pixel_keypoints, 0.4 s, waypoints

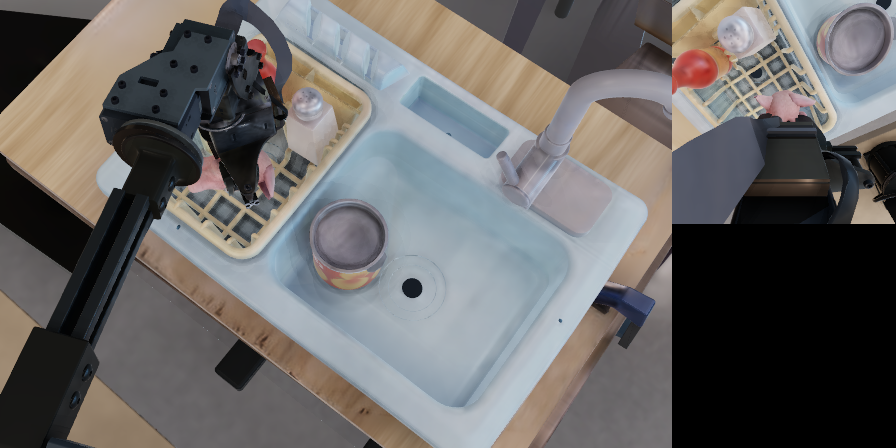R -80 -48 656, 0 34 94, 37 87 -32, 19. Camera 738, 0 -34 -94

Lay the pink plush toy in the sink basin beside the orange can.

R596456463576527465584562474
